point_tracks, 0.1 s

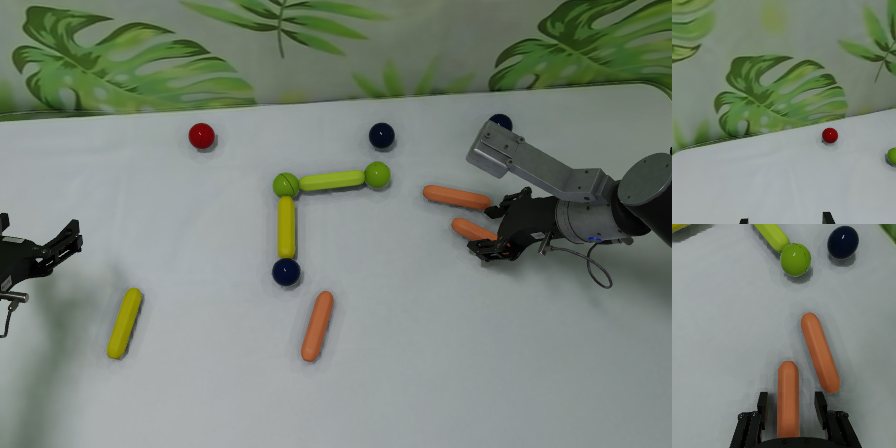R 187 6 879, -45 12 89, 50 -79 36, 44. L -317 4 751, 12 -48 87, 99 13 -6, 70. Camera 830, 0 -42 -91
0: (558.3, 216.5, 0.773)
1: (476.8, 250.0, 0.867)
2: (498.5, 208.8, 0.891)
10: (-28.8, 292.0, 0.647)
11: (76.5, 233.1, 0.748)
12: (-6.0, 222.3, 0.754)

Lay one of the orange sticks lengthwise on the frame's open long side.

0: (553.8, 221.5, 0.783)
1: (475.1, 252.7, 0.878)
2: (494.4, 216.2, 0.900)
